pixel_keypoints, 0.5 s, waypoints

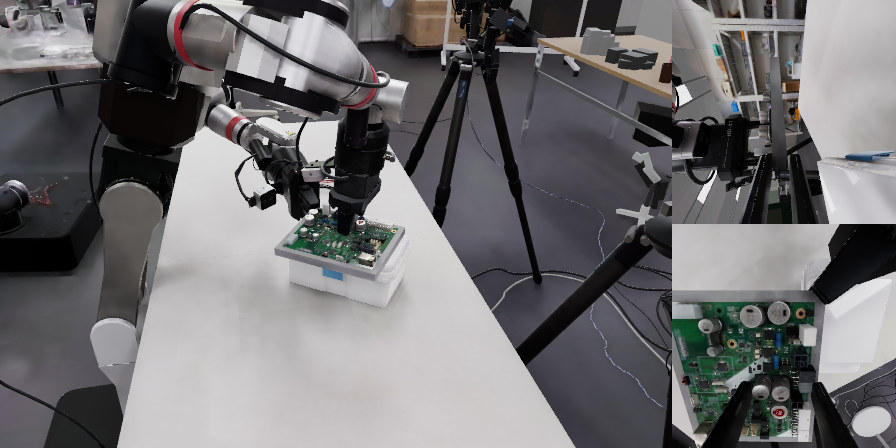R 32 -9 1005, -9 82 57, 42 -48 77, 61. L -44 -30 1087, 35 57 -74, -1 80 60, 16. Camera 749, 0 -86 -51

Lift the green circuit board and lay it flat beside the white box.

R523410492509506501521484485 L460435493477489491477471494
